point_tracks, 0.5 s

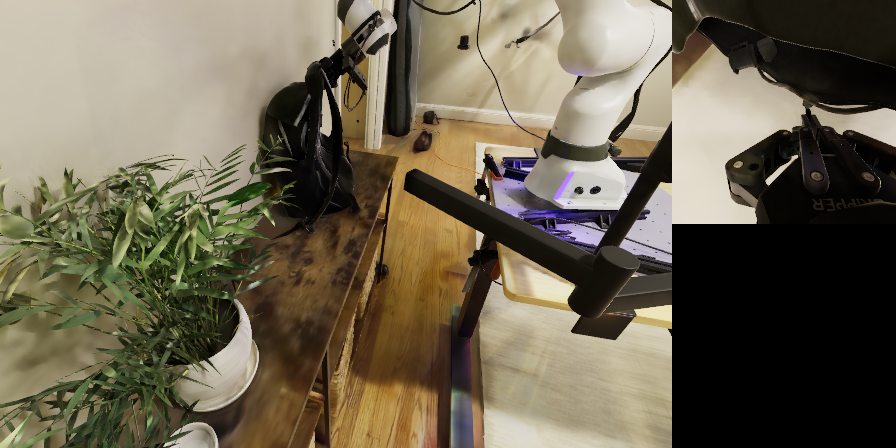R -91 -484 1201, -78 51 37, -52 -21 -83, 6. Camera 656, 0 -79 -62
0: (336.6, 65.9, 1.157)
1: (312.6, 90.7, 1.212)
2: (308.3, 86.7, 1.190)

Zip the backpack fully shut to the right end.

0: (335.9, 70.9, 1.170)
1: (312.1, 95.0, 1.223)
2: (308.7, 92.2, 1.206)
